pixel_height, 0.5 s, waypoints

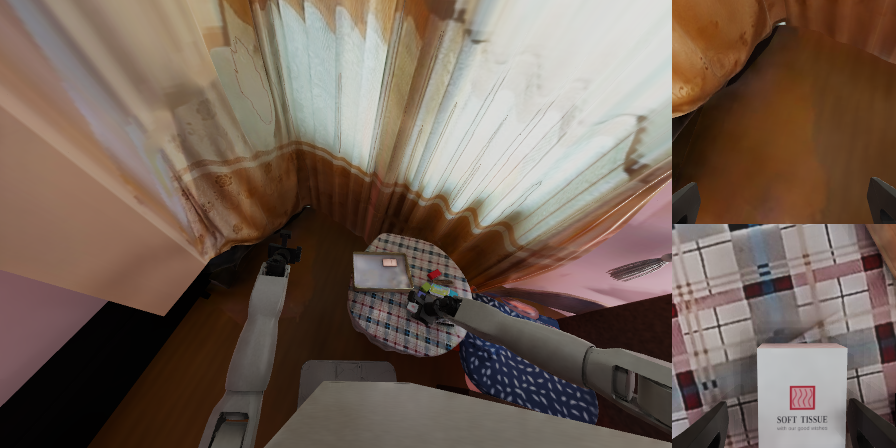R 372 950 209, -30 94 17, 53 1 85, 64. L -223 748 429, -6 65 76, 98 17 -6, 89. Base. Camera 966, 0 80 60, 100 0 0

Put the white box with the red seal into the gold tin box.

R416310016500500500498 L287248218500500500501 B500500500
